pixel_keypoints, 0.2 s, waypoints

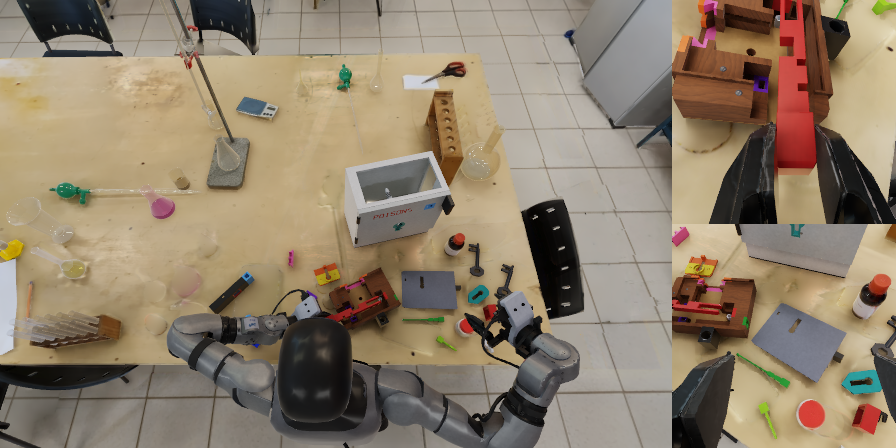R 325 182 770, -41 -33 85, 86 -45 24, 80. L -19 258 943, 83 2 56, 41 68 -61, 20. Camera 1024, -1 -44 -90

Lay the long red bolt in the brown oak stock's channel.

R695674500 L453653504495650507491637499
